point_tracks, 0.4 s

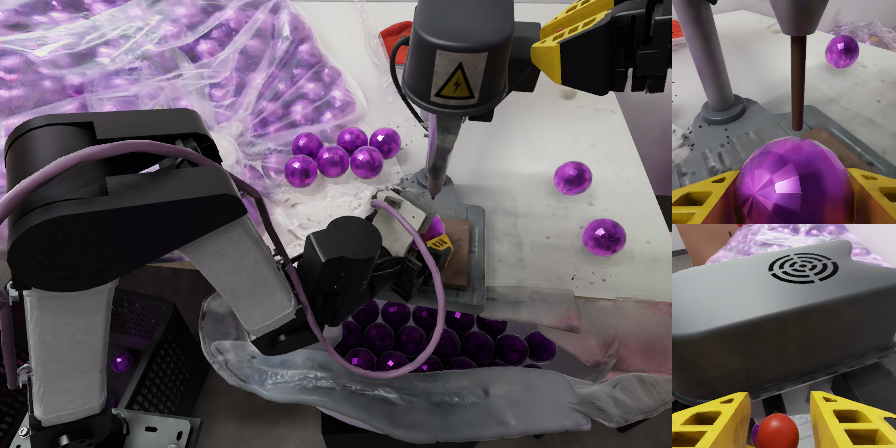R 188 -159 396, -81 -11 58, 49 -69 54, 31. L 117 9 604, 70 -43 57, 71 54 -46, 50. Camera 550, -5 -61 -79
0: (729.9, 23.2, 0.326)
1: (543.5, 57.0, 0.382)
2: (556.8, 30.0, 0.410)
10: (363.7, 275.0, 0.535)
11: (444.7, 245.8, 0.587)
12: (403.0, 217.0, 0.620)

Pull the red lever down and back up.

0: (732.0, 21.7, 0.324)
1: (546.4, 50.7, 0.385)
2: (555.8, 32.1, 0.403)
10: (363.7, 274.9, 0.535)
11: (443.2, 244.7, 0.588)
12: (404.3, 217.9, 0.619)
